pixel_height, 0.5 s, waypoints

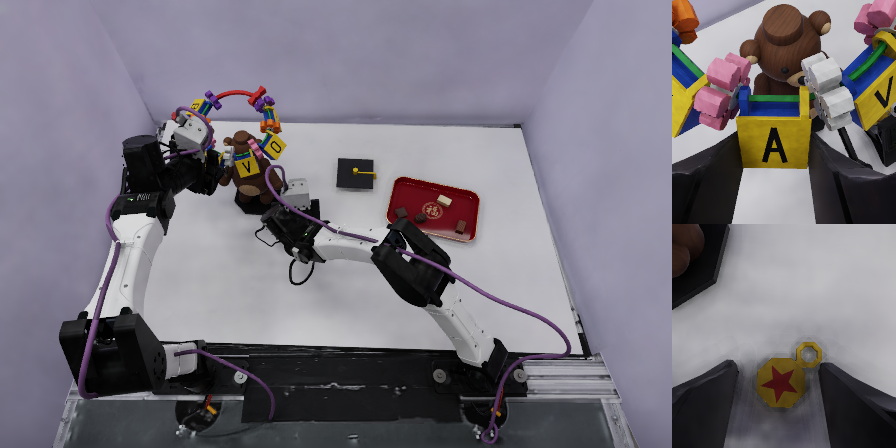R -97 921 561, -8 53 84, 100 0 9, 57. L -268 694 564, 38 38 84, 89 11 -45, 43. Camera 949, 0 86 52, 100 0 0

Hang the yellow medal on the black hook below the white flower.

R300226013500501499494 L212166255500500500457
